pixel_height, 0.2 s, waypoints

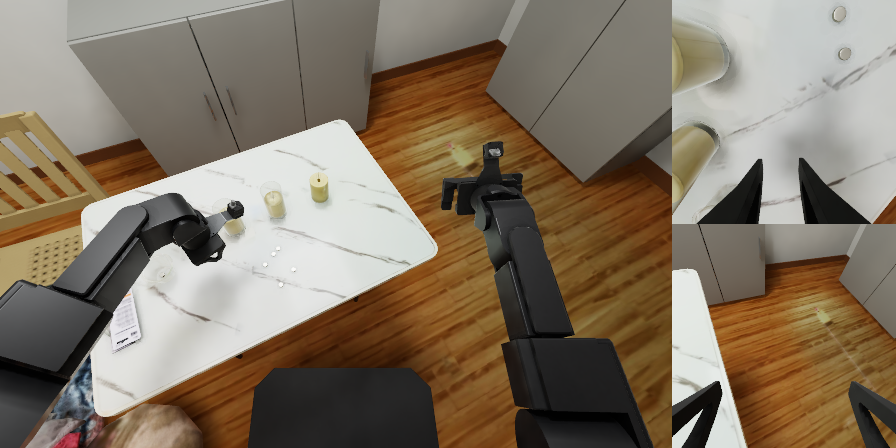R 288 508 396, 7 53 85, 99 -12 0, 99. L -271 605 274, 2 100 5, 65 3 -76, 26. Base. Camera 686, 0 87 50, 100 0 0

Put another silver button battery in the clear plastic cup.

R471182177 L228252074499493501501 B500500500
